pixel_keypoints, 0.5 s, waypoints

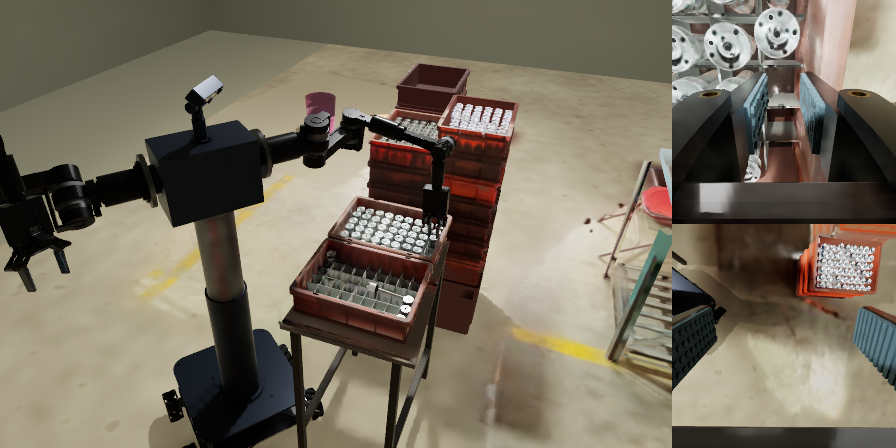R -686 140 1214, 17 93 32, -36 36 -86, 84. L 380 38 1975, 5 83 55, 92 17 -34, 22. Base. Head 45 42. Camera 1279, 0 -83 -56

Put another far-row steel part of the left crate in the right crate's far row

R198518500 L599480506603519506589515508 B500500501 E499499
